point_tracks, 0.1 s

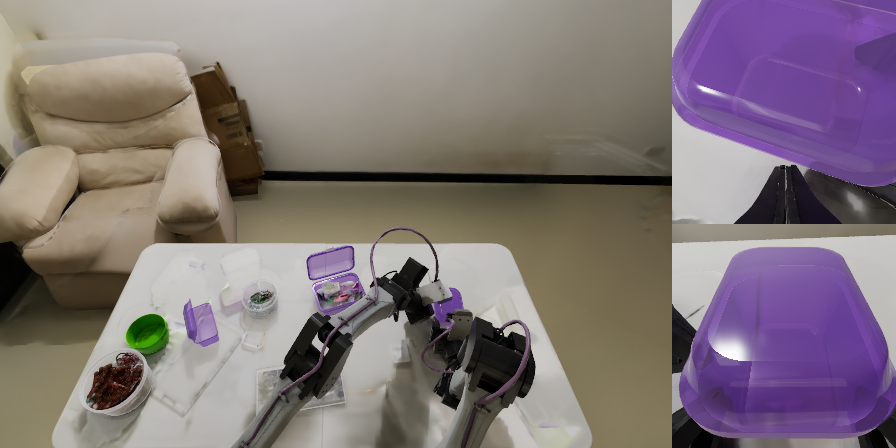R 315 275 962, 7 -46 88, 100 6 -5, 67. L 262 242 976, 63 37 68, 24 73 -63, 0. Camera 911, 0 -68 -73
0: (458.5, 356.4, 0.856)
1: (432.4, 320.8, 0.964)
2: (464.0, 323.2, 0.959)
10: (407.2, 299.6, 0.895)
11: (429.5, 312.2, 0.969)
12: (426.6, 305.9, 0.982)

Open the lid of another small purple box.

0: (458.5, 356.4, 0.856)
1: (434.1, 321.0, 0.964)
2: (462.3, 323.1, 0.960)
10: (409.4, 299.9, 0.896)
11: (431.7, 312.1, 0.971)
12: (428.8, 305.9, 0.984)
